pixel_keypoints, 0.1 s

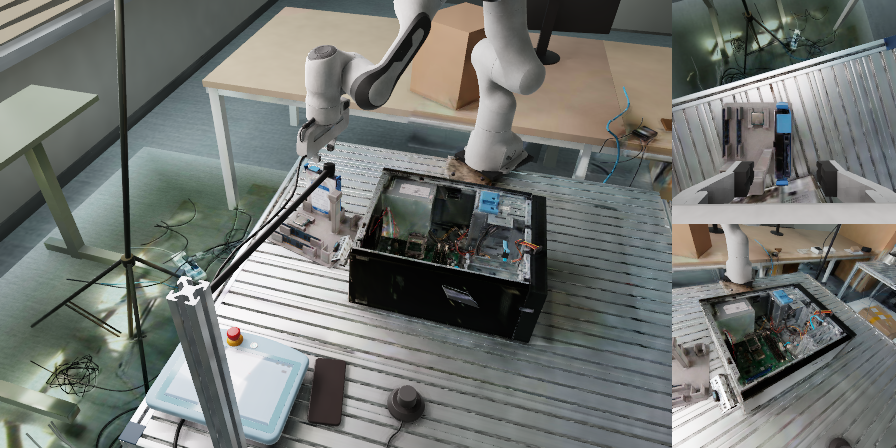R -33 -195 1411, -1 76 65, 54 -55 64, 54. Camera 988, 0 -76 -65

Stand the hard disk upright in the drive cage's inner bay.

R486338501478407499495387502
